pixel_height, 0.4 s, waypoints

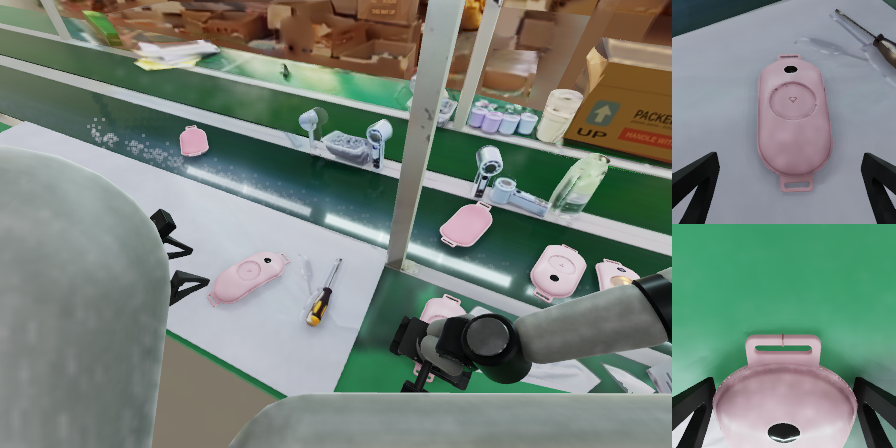R 171 616 255, 15 96 22, -86 2 52, 86. L -275 512 389, 65 60 47, 58 0 -81, 89. Base. Camera 630, 0 71 70, 100 0 0

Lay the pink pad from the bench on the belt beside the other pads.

R429356017500501500479 L194267118500500500501 B500500500
